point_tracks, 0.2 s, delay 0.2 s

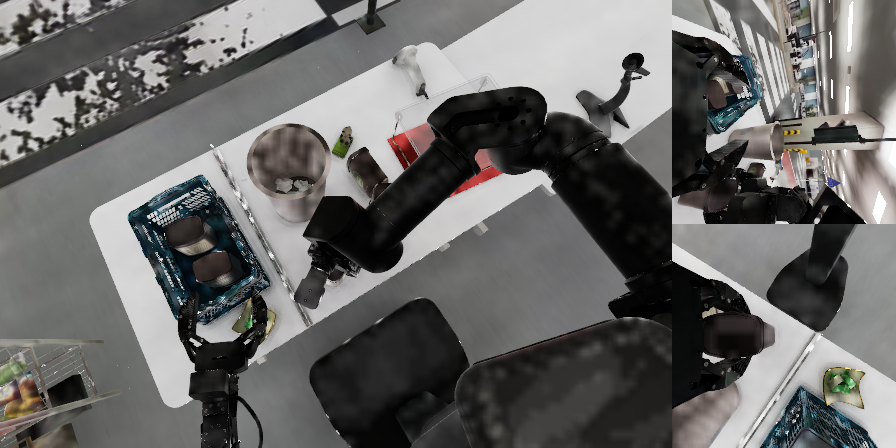R -3 97 871, 1 30 95, -90 -41 14, 65. L -211 117 679, -11 -88 46, 99 -5 15, 97. Camera 956, 0 -30 -95
0: (333.9, 253.0, 0.756)
1: (350.6, 271.3, 0.865)
2: (319.4, 256.3, 0.877)
10: (223.2, 351.3, 0.624)
11: (256.3, 283.2, 0.687)
12: (193.1, 287.9, 0.670)

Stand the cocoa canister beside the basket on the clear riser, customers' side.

0: (333.2, 251.9, 0.749)
1: (346.9, 269.4, 0.858)
2: (320.8, 256.8, 0.868)
10: (223.3, 351.3, 0.624)
11: (256.4, 283.2, 0.687)
12: (193.2, 288.0, 0.670)
